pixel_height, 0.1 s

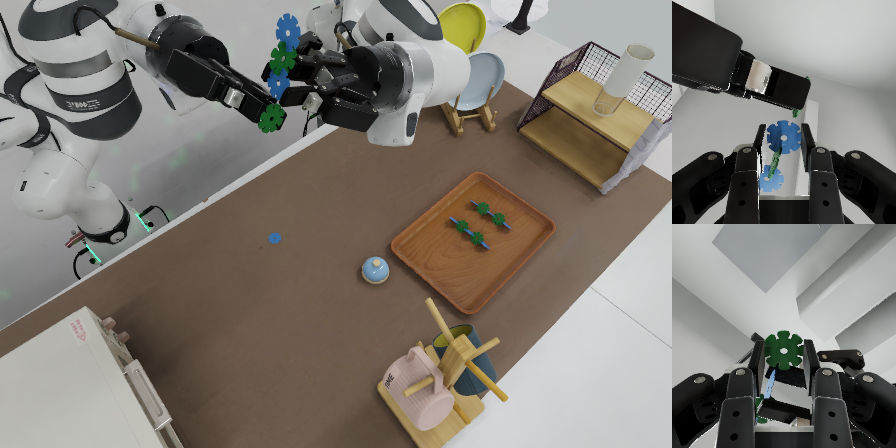R -77 320 354, 69 -5 -72, 53 71 46, 32. L -55 289 363, -67 -43 -60, 56 23 -79, 32. Camera 957, 0 83 55, 100 1 0

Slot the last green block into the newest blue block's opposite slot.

R265113638500500500469 L282087665500500500468
